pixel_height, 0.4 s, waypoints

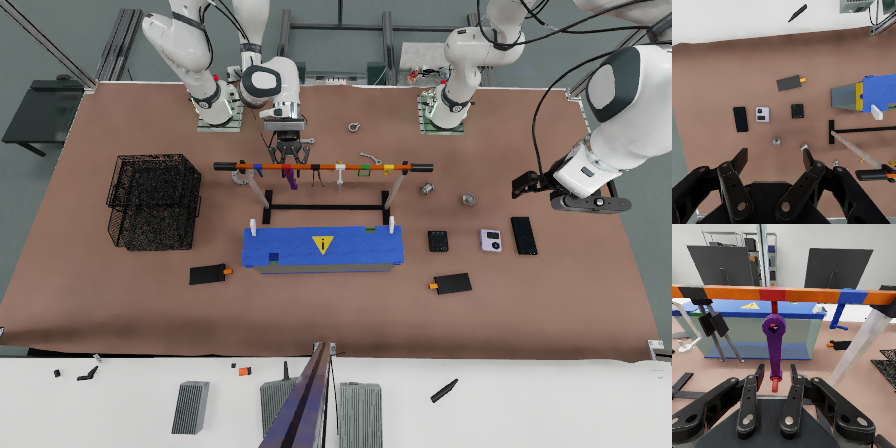R -150 828 448, 3 51 -86, -100 0 -4, 46. L 493 621 277, 4 100 3, -99 4 10, 87. Camera 1050, 0 95 31, 100 0 0

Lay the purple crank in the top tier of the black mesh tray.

R292176229496500501501
